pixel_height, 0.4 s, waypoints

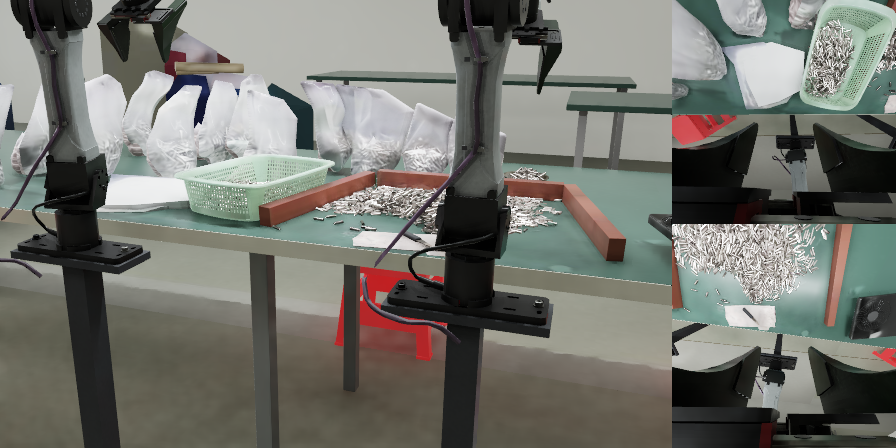R 272 77 1040, 7 93 37, 98 1 -21, 76. L -359 40 1280, 16 88 44, 94 1 -35, 87. Camera 340, 0 28 96, 100 0 0

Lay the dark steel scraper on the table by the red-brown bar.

R455132184488469494480
